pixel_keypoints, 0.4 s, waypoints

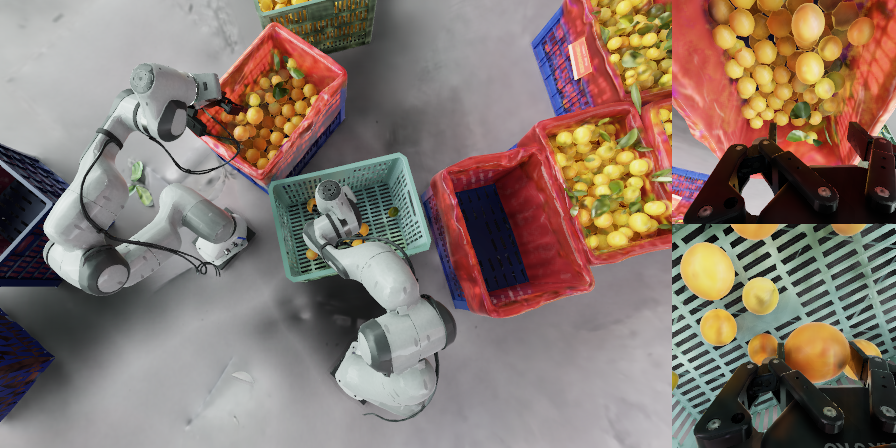R -16 -24 1268, 1 21 98, -97 -22 5, 64. L -334 -397 1061, 31 -19 93, -76 -63 12, 73. Camera 1350, 0 -18 -98

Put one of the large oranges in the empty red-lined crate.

R527463394529478406518476403 L401353492410345495431377498
